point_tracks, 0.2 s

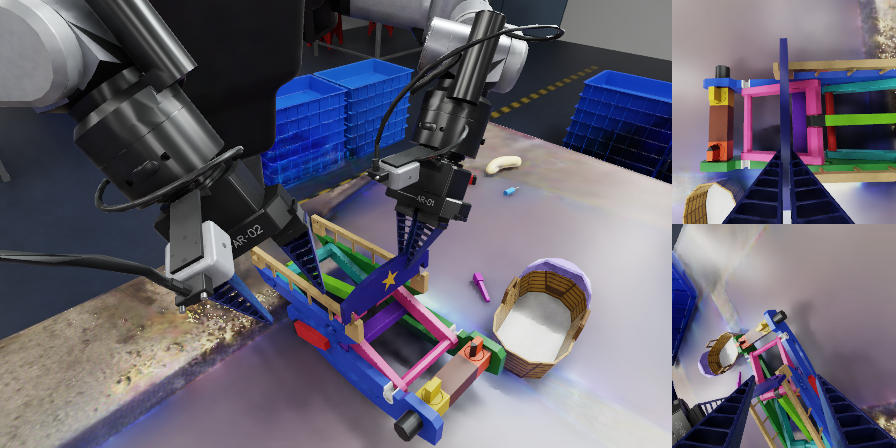R -44 79 409, 55 76 36, -84 52 17, 63. L 97 52 567, -30 94 18, -65 -34 67, 8. Camera 550, 0 -80 -60
0: (214.7, 210.5, 0.366)
1: (326.5, 281.6, 0.402)
2: (259.4, 321.7, 0.416)
10: (434.9, 179.4, 0.546)
11: (397.5, 257.4, 0.576)
12: (412.9, 265.4, 0.557)

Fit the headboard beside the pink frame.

0: (214.9, 210.8, 0.366)
1: (327.0, 281.7, 0.402)
2: (259.2, 322.2, 0.416)
10: (435.2, 181.4, 0.547)
11: (400.2, 260.2, 0.575)
12: (411.2, 266.0, 0.561)
